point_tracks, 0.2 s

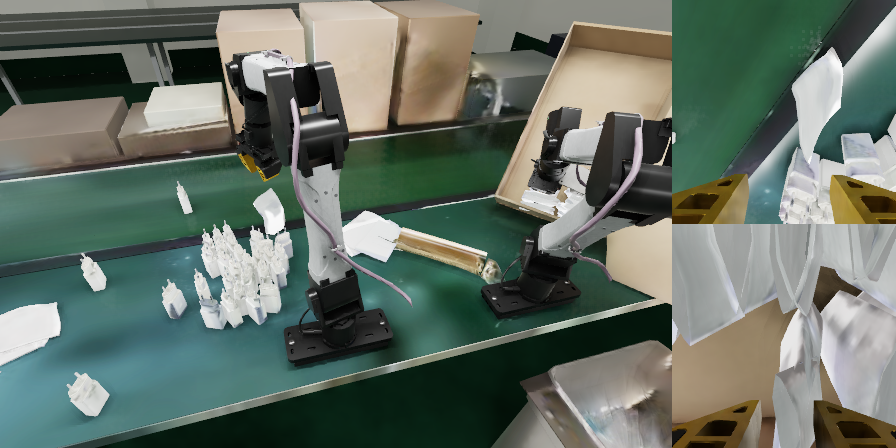R 534 -112 887, 43 15 89, -40 91 4, 24. L -178 -122 821, -13 69 71, 74 54 -39, 38. Camera 613, 0 -76 -65
0: (553.2, 165.5, 0.780)
1: (551.0, 171.5, 0.886)
2: (543.6, 187.6, 0.888)
10: (258.8, 126.2, 0.736)
11: (268.3, 177.9, 0.810)
12: (251.8, 165.8, 0.832)

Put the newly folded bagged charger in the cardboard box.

0: (553.5, 160.4, 0.758)
1: (551.9, 167.0, 0.863)
2: (543.4, 185.3, 0.865)
10: (264.8, 140.7, 0.754)
11: (274.4, 190.6, 0.826)
12: (258.0, 178.9, 0.850)
